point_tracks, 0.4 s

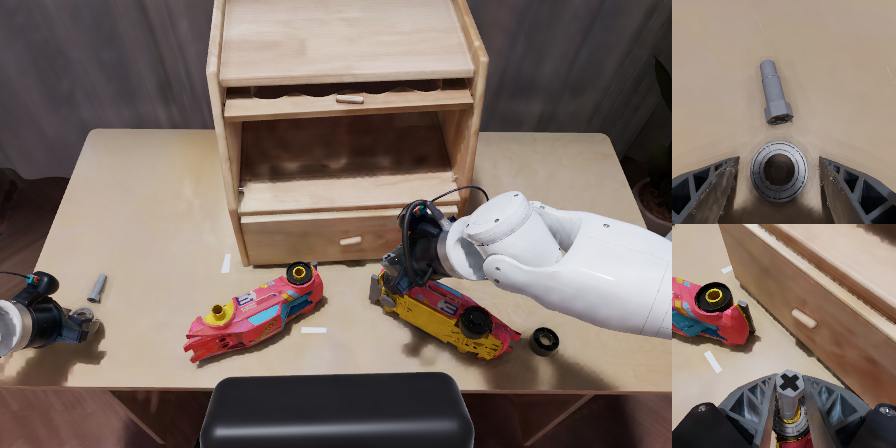R 91 57 818, -49 14 86, 62 -64 46, 19. L -449 167 912, 17 9 98, 94 27 -19, 55. Camera 853, 1 -58 -81
0: (445.0, 253.3, 0.715)
1: (386.8, 268.8, 0.809)
2: (400.8, 252.4, 0.827)
10: (28.6, 326.2, 0.794)
11: (98.2, 326.1, 0.905)
12: (61.5, 312.9, 0.919)

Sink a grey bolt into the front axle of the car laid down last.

0: (452.6, 262.4, 0.722)
1: (393.0, 267.4, 0.817)
2: (400.2, 258.9, 0.826)
10: (28.7, 326.1, 0.794)
11: (98.5, 326.2, 0.905)
12: (61.5, 312.9, 0.919)
